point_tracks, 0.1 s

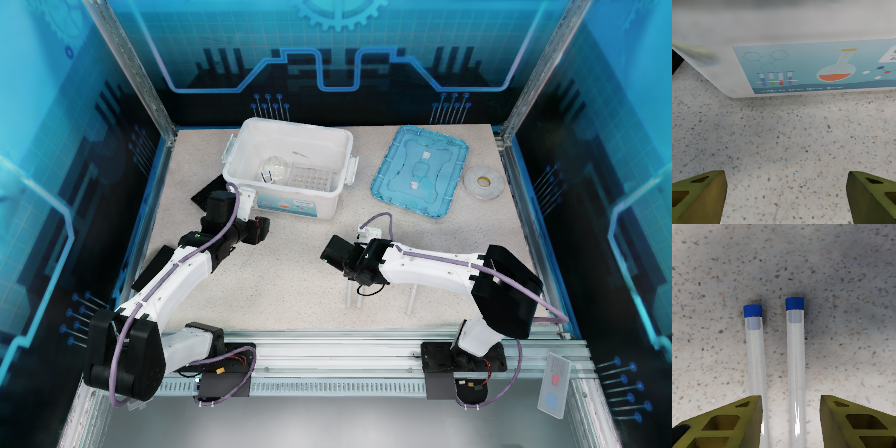R 69 109 952, 3 5 100, 99 14 -4, 26. L -221 -9 960, 17 -24 96, 97 20 -12, 58. Camera 959, 0 -50 -87
0: (364.7, 269.5, 0.832)
1: (353.8, 264.7, 0.953)
2: (371.6, 267.3, 0.951)
10: (230.9, 232.4, 0.845)
11: (265.3, 223.4, 0.955)
12: (237.1, 217.4, 0.964)

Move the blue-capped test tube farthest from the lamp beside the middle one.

0: (364.1, 272.9, 0.836)
1: (354.5, 269.2, 0.957)
2: (372.0, 271.2, 0.954)
